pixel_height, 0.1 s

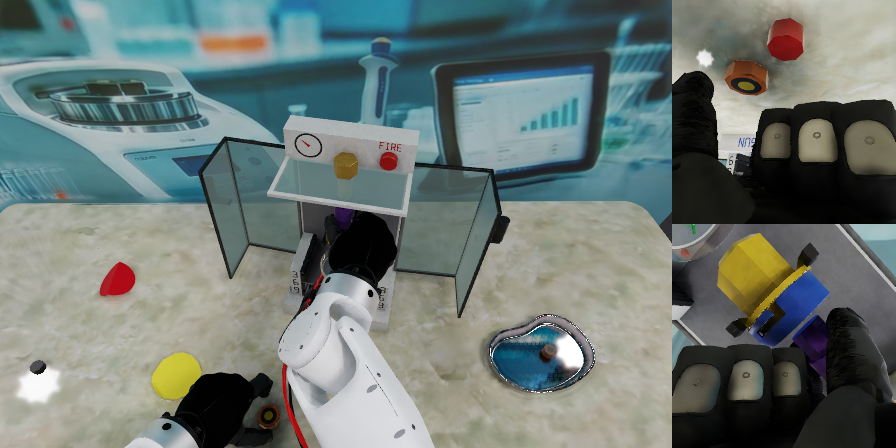R 15 498 501, -43 17 88, -90 -3 -43, 23, tips -33 -108 211, -35 -153 209, -15 -109 143, -2 -110 132, 8 -111 124. L -121 682 247, 57 82 10, -17 -1 99, 48, tips -36 98 211, -37 167 210, -10 112 139, 3 112 130, 13 114 120. Camera 715, 0 72 70, 100 0 0

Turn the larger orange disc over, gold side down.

R345214225500500500484t500500500i500500500 L258414033500500500502l500500500
